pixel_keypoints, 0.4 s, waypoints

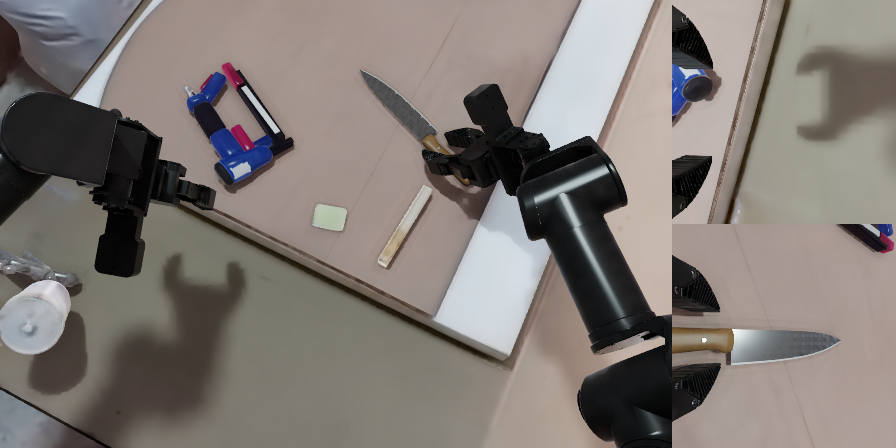R 183 -134 1091, -44 -23 87, 77 -59 24, 47. L -242 -42 943, 2 11 99, -98 -17 4, 77. Camera 1042, 0 -37 -93

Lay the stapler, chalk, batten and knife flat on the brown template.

R665397436601401442632365443 L318438500311451500374467500
